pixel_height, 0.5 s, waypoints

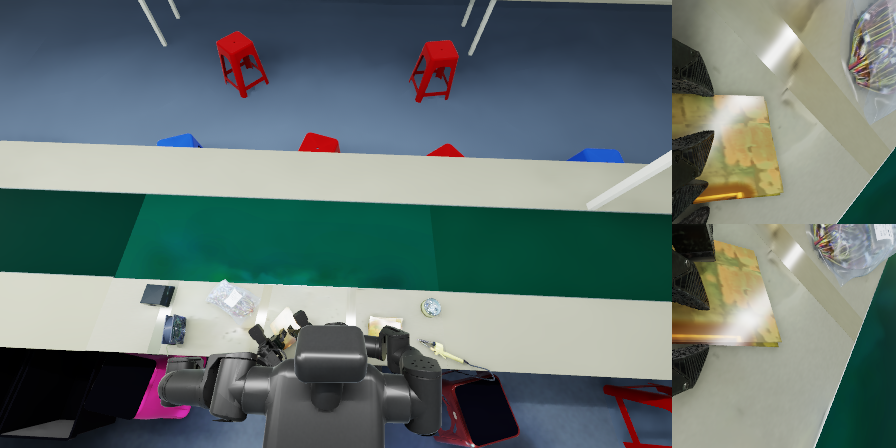R -196 1452 160, -48 80 37, 79 20 57, 33. L -272 1452 115, -7 91 42, 80 -20 57, 33. Camera 1469, 0 90 43, 100 0 0

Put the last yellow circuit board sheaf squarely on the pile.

R292325041500500500499 L279332044500500499499
